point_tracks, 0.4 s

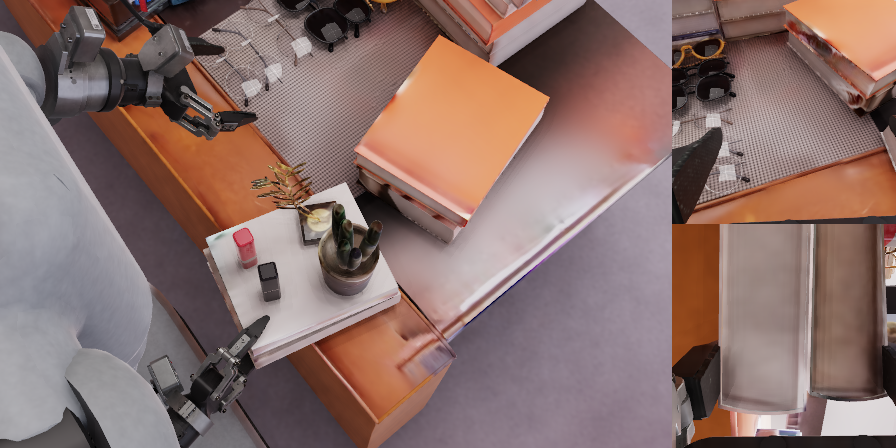R -85 130 1026, 64 -70 31, 2 -39 -92, 80. L -115 -170 1019, 74 -8 66, 42 83 -37, 100. Camera 1055, 0 -36 -93
0: (199.3, 404.7, 0.989)
1: (269.2, 340.3, 1.072)
2: (264.6, 318.0, 0.980)
10: (154.0, 81.7, 0.939)
11: (260.5, 123.4, 0.997)
12: (222.9, 47.4, 1.041)

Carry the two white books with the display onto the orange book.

0: (200.0, 398.8, 0.984)
1: (269.5, 328.9, 1.046)
2: (266.2, 316.4, 0.991)
